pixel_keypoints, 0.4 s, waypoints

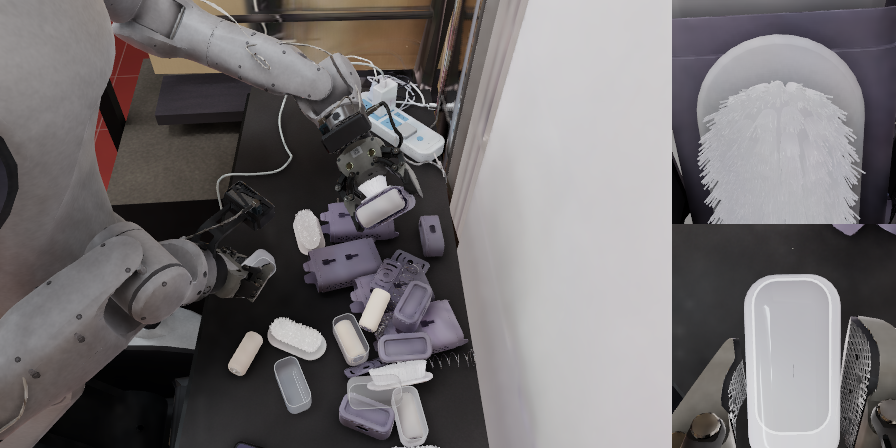R -126 72 809, 38 6 92, 77 54 -35, 41. L 76 -18 774, 38 84 -39, -84 49 24, 85. Camera 753, 0 -65 -76

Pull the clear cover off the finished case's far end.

R366567521406567511415577528 L519387500532498494571466507
